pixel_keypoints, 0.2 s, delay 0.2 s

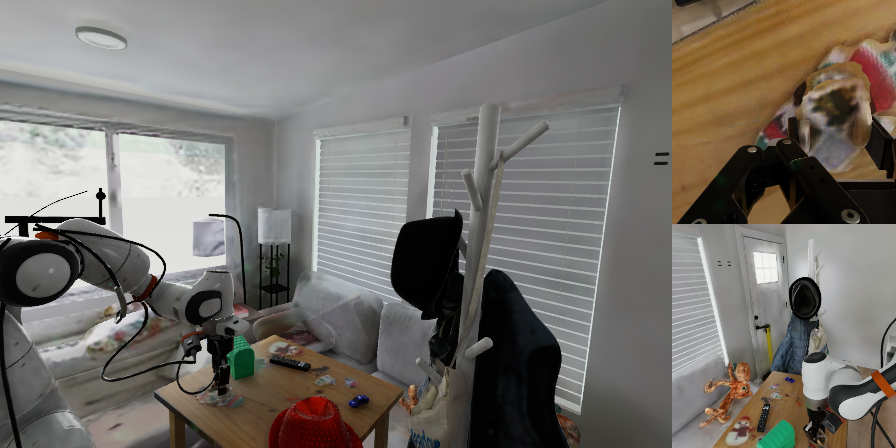R -345 485 977, -4 100 8, -50 -9 86, 51. Camera 647, 3 -99 -12

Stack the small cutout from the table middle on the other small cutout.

R381691499383757507381740499
